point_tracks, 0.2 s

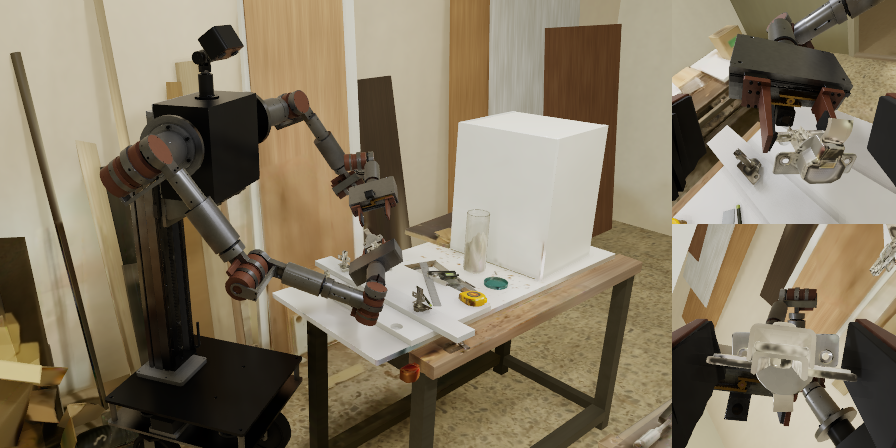R 115 72 1814, 6 -32 95, -84 49 22, 52. L 112 -18 1840, -1 67 -74, -94 25 24, 71. Camera 887, 0 -94 -34
0: (375.8, 264.6, 1.700)
1: (386.5, 242.8, 1.806)
2: (365.1, 254.8, 1.821)
10: (373.0, 191.8, 1.929)
11: (359.6, 221.6, 1.850)
12: (389.3, 213.8, 1.829)

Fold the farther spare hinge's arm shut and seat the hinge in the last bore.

0: (378.9, 262.2, 1.703)
1: (384.3, 248.2, 1.821)
2: (368.7, 265.1, 1.825)
10: (373.0, 191.8, 1.929)
11: (359.5, 221.6, 1.851)
12: (389.4, 213.8, 1.829)
